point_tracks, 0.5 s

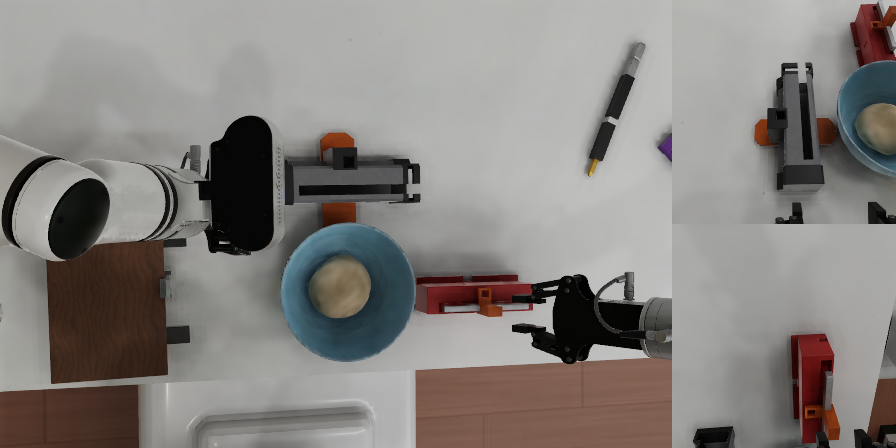R 207 97 807, -68 0 74, 1 100 1, 25. L -91 -19 751, 26 -2 97, 1 100 1, 58. Camera 854, 22 1 -98
0: (636.0, 325.4, 0.718)
1: (527.8, 293.1, 0.806)
2: (528.0, 335.0, 0.807)
10: (192.8, 203.9, 0.635)
11: (246.4, 243.9, 0.751)
12: (245.5, 166.1, 0.750)

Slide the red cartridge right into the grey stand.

0: (636.0, 325.2, 0.718)
1: (527.8, 292.5, 0.806)
2: (528.1, 335.0, 0.807)
10: (208.8, 182.3, 0.653)
11: (267.2, 224.4, 0.767)
12: (265.6, 147.6, 0.766)
